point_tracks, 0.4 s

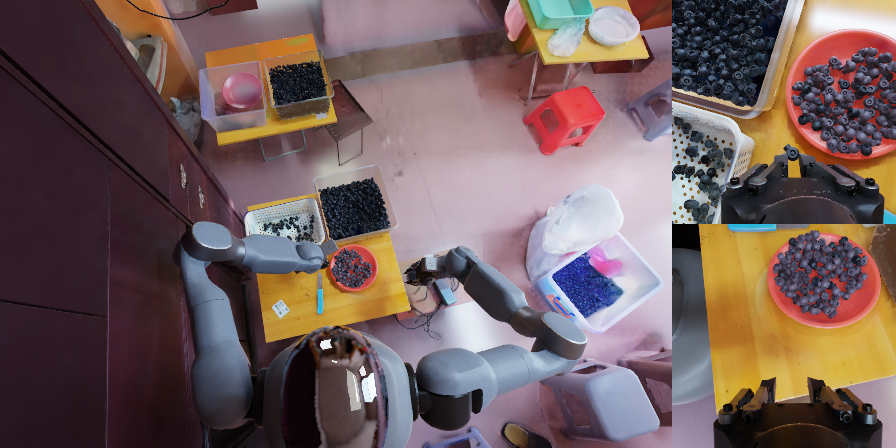R 273 212 1361, -42 31 85, 0 -94 34, 33. L -47 132 1392, 13 9 99, 49 86 -15, 14. Camera 1459, -1 -35 -94
0: (425.4, 272.2, 1.259)
1: (406.3, 284.9, 1.352)
2: (405.3, 271.3, 1.370)
10: (318.6, 257.0, 1.274)
11: (326.2, 260.7, 1.390)
12: (322.1, 253.3, 1.395)

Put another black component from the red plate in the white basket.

0: (425.4, 272.3, 1.259)
1: (406.3, 285.0, 1.352)
2: (405.3, 271.2, 1.370)
10: (309.1, 246.1, 1.242)
11: (315.2, 249.3, 1.360)
12: (311.6, 245.7, 1.362)
